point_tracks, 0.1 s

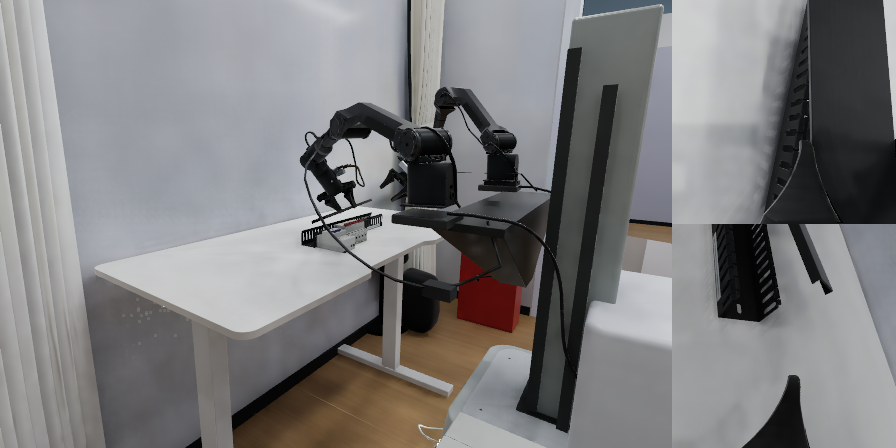R 208 -127 1542, -80 60 -6, -55 -69 47, 69. L 37 -61 1332, 52 70 49, 84 -31 -45, 51. Camera 314, 0 -98 -21
0: (411.7, 174.3, 1.549)
1: (395.0, 199.5, 1.521)
2: (381.3, 185.0, 1.562)
10: (328.1, 180.3, 1.273)
11: (355.5, 203.0, 1.316)
12: (338.0, 209.7, 1.348)

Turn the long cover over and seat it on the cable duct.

0: (411.7, 174.3, 1.549)
1: (395.1, 199.6, 1.521)
2: (381.2, 184.8, 1.563)
10: (328.6, 181.6, 1.276)
11: (350.4, 207.4, 1.324)
12: (343.0, 209.5, 1.341)
